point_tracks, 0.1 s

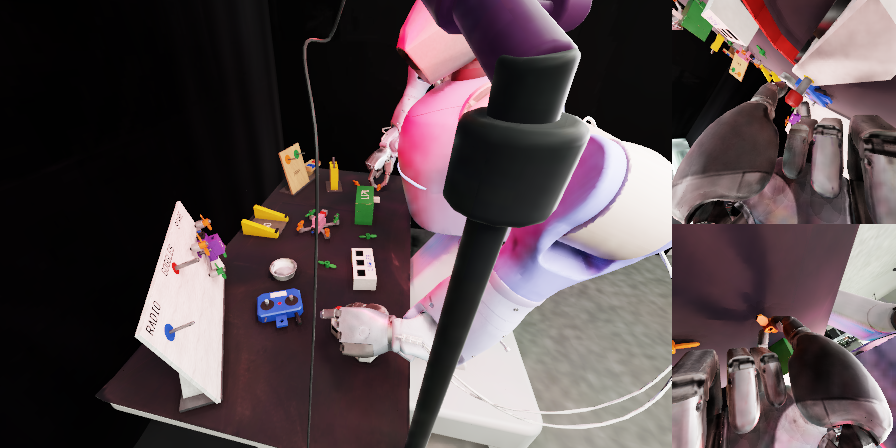R 187 -164 1278, 4 97 24, 99 -6 8, 14, tips -47 -78 196, -45 -99 196, -28 -75 101, -8 -76 93, 11 -84 84. L 9 200 657, -32 15 94, -91 22 -35, 33, tips -49 74 196, -47 116 195, -28 79 96, -7 80 91, 13 87 82. Camera 597, 0 -83 -55
0: (378.8, 158.2, 1.249)
1: (375.1, 186.6, 1.276)
2: (382.8, 186.2, 1.279)
3: (-0.047, -0.078, 0.196)
4: (-0.045, -0.099, 0.196)
5: (-0.028, -0.075, 0.101)
6: (-0.008, -0.076, 0.093)
7: (0.011, -0.084, 0.084)
10: (361.4, 322.1, 0.544)
11: (329.0, 317.2, 0.647)
12: (350.5, 309.5, 0.666)
13: (-0.049, 0.074, 0.196)
14: (-0.047, 0.116, 0.195)
15: (-0.028, 0.079, 0.096)
16: (-0.007, 0.080, 0.091)
17: (0.013, 0.087, 0.082)

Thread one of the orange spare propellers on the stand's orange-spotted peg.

0: (379.3, 153.2, 1.237)
1: (376.5, 181.9, 1.264)
2: (382.3, 181.6, 1.267)
10: (361.4, 322.1, 0.544)
11: (328.3, 317.4, 0.647)
12: (351.1, 309.2, 0.666)
